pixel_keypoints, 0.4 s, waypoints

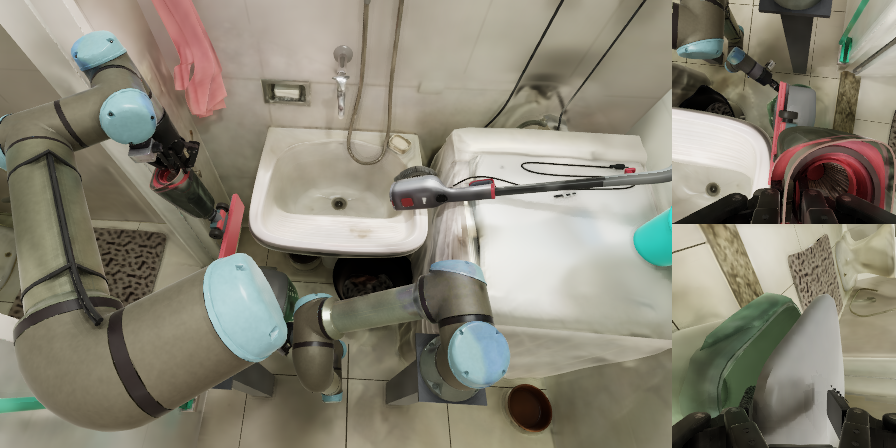R -269 401 1491, -72 -12 68, -40 -73 -55, 60. L -349 -118 841, 9 52 85, -99 10 5, 13. Camera 1857, 1 -48 -88

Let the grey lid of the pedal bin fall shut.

R457666507446660511433644504 L324369500347425500354423500
